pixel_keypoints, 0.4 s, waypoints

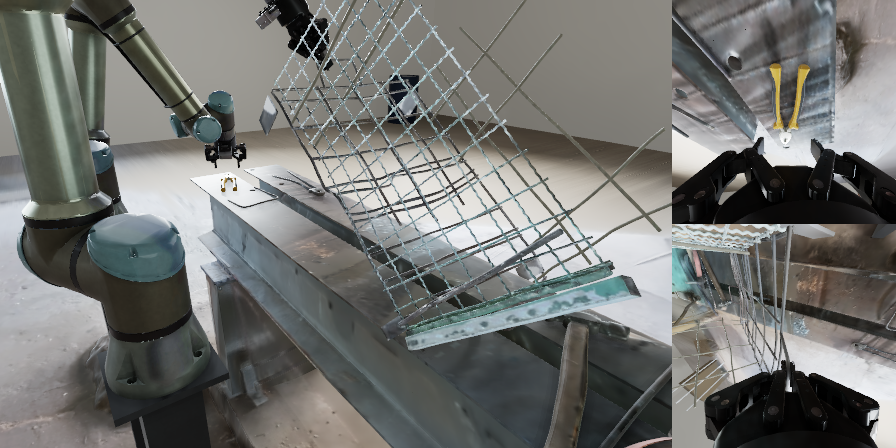R -24 -377 983, 56 72 41, -63 5 78, 7. L -400 -217 1544, -16 51 84, -97 9 -23, 76. Camera 472, 0 -92 -39

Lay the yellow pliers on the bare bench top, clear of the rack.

R446244583480302572475307565 L389341543378385525406383526
